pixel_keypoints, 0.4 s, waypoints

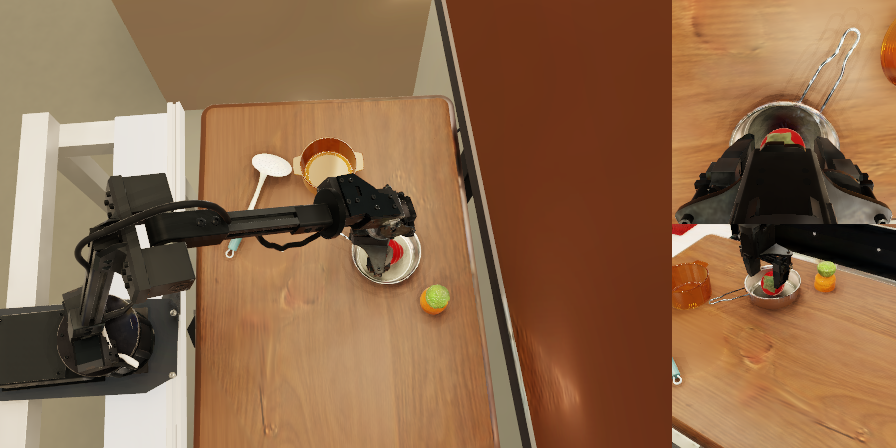R 56 29 806, -1 30 95, 5 -95 30, 49. Camera 829, 0 -30 -95

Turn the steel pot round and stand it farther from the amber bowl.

R504462493491544495514472494
